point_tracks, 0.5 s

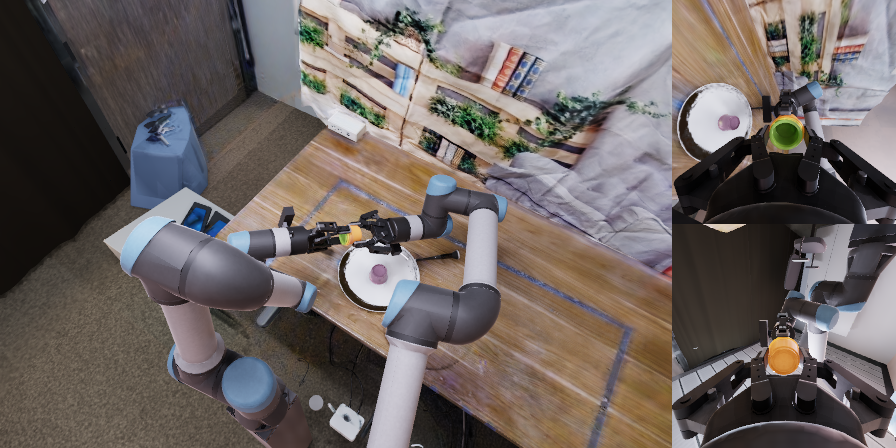R 55 30 1196, -92 10 -37, 27 85 -45, 46. L 16 31 1178, 92 -9 37, 28 -50 -82, 52. Camera 1262, 0 -55 -83
0: (393.7, 230.5, 1.240)
1: (352.4, 224.7, 1.210)
2: (359.3, 245.4, 1.181)
10: (299.9, 240.0, 1.133)
11: (345.9, 228.7, 1.148)
12: (338.2, 241.6, 1.207)

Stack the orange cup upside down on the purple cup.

0: (393.8, 230.1, 1.239)
1: (354.5, 230.5, 1.200)
2: (357.2, 238.7, 1.188)
10: (299.2, 239.7, 1.133)
11: (346.0, 227.3, 1.143)
12: (336.9, 242.6, 1.212)
